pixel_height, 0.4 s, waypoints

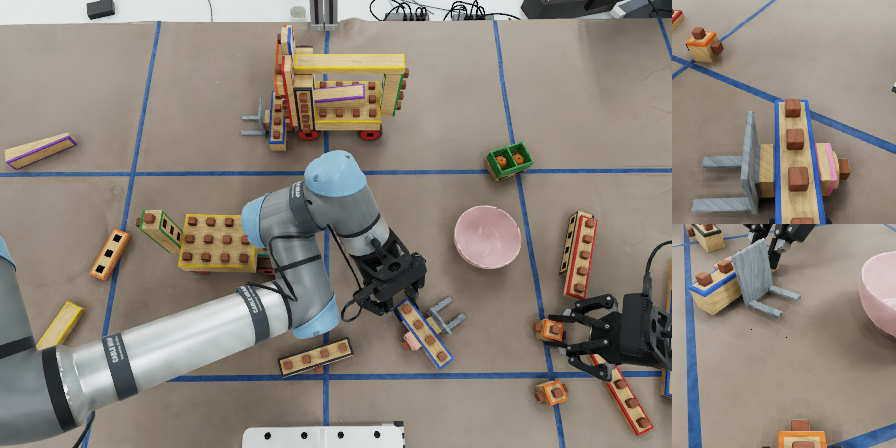R 386 781 88, -61 77 19, 30 0 95, 45. L 125 777 127, 42 76 -50, -84 10 -54, 32. Camera 805, 0 94 35, 100 0 0

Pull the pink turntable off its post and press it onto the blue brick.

R554332025500500500499 L406310024500500500468
